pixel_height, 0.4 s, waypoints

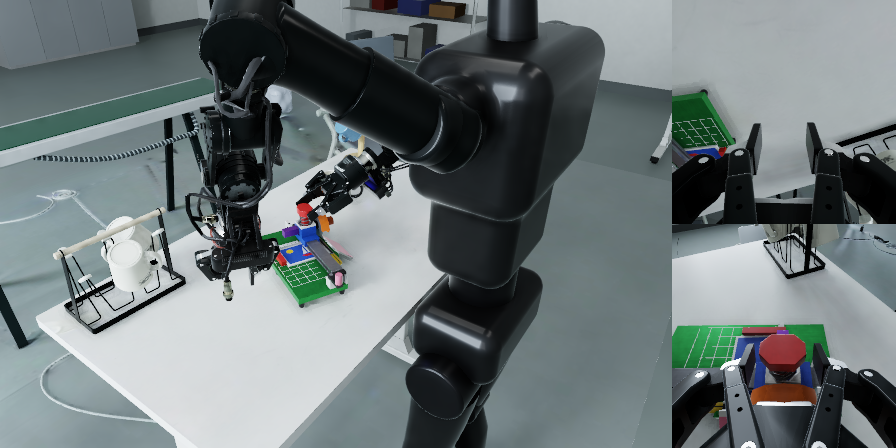R -72 589 1037, -77 50 -40, -46 1 89, 60. L -174 557 730, -12 94 32, -95 -1 -32, 40. Camera 704, 0 52 86, 100 0 0

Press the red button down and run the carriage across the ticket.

R332193148500500500501 L239280148500500500500
